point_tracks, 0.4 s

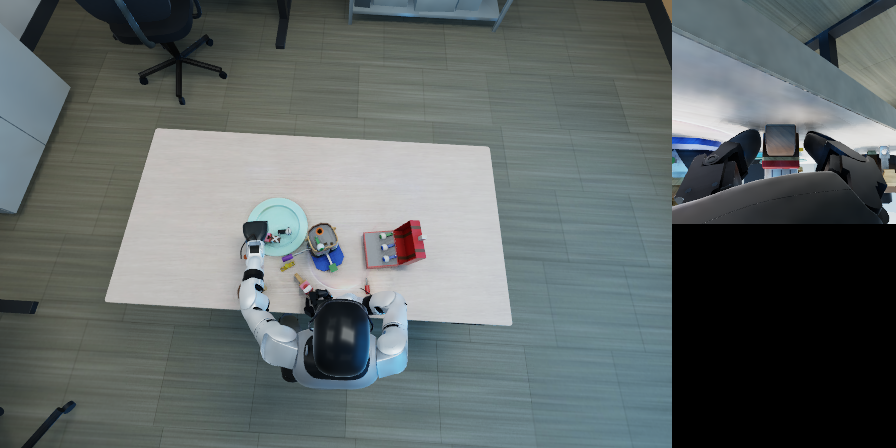R -88 265 1091, -54 -40 74, -76 61 -22, 36, tips -10 60 131, -11 102 130, -47 41 57. L -277 50 1139, -7 28 96, 12 -95 29, 33, tips 4 63 123, 4 105 130, 45 46 56. Camera 1132, 1 -32 -95
0: (329.0, 316.6, 1.002)
1: (318.0, 291.0, 1.097)
2: (306.2, 301.0, 1.085)
3: (-0.010, 0.060, 0.131)
4: (-0.011, 0.102, 0.130)
5: (-0.047, 0.041, 0.057)
10: (258.3, 228.9, 1.024)
11: (265.2, 230.5, 1.147)
12: (262.6, 243.8, 1.132)
13: (0.004, 0.063, 0.123)
14: (0.004, 0.105, 0.130)
15: (0.045, 0.046, 0.056)

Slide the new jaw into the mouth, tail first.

0: (328.9, 316.3, 1.003)
1: (318.4, 290.5, 1.099)
2: (306.1, 300.9, 1.087)
10: (258.2, 228.9, 1.024)
11: (264.4, 234.6, 1.142)
12: (263.4, 239.6, 1.136)
